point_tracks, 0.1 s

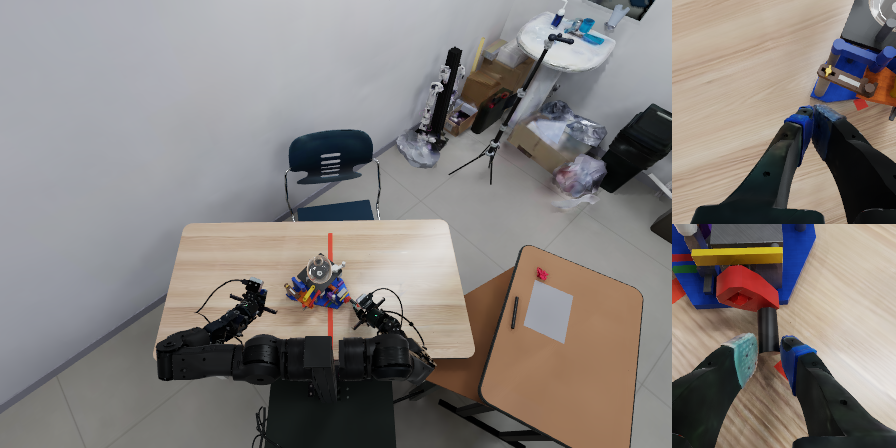R 77 312 1372, -56 -24 79, 73 -60 34, 14. L -245 234 1212, 27 -28 92, 94 29 -18, 0. Camera 1359, -1 -53 -85
0: (375.7, 317.7, 1.277)
1: (352.6, 306.8, 1.367)
2: (358.7, 301.0, 1.378)
10: (247.6, 309.5, 1.101)
11: (267.5, 292.8, 1.210)
12: (262.3, 290.9, 1.214)

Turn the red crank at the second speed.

0: (374.6, 318.5, 1.279)
1: (351.9, 307.1, 1.369)
2: (357.8, 301.7, 1.379)
10: (247.5, 309.5, 1.101)
11: (267.6, 292.8, 1.210)
12: (262.3, 290.9, 1.214)
